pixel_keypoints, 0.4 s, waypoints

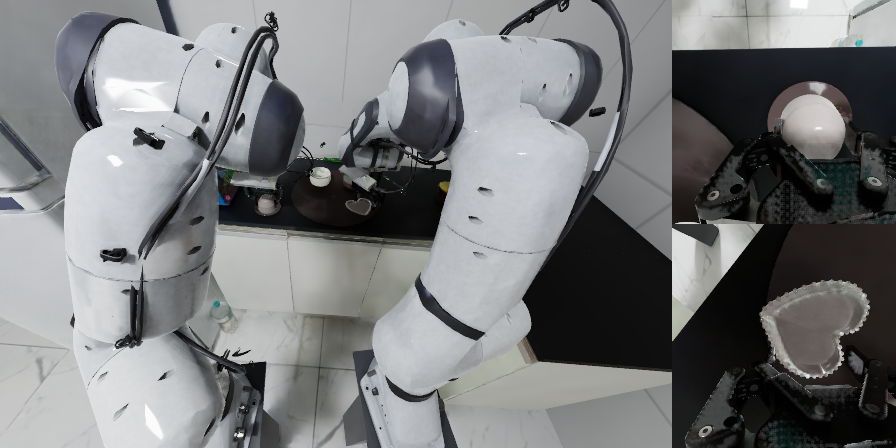R 112 -78 907, -7 71 70, -67 -56 49, 77. L -258 -75 875, -8 70 71, -100 -9 -2, 65. Camera 611, 7 -70 -71

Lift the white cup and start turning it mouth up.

R523429501525476504512460498 L425411455423454460436456459
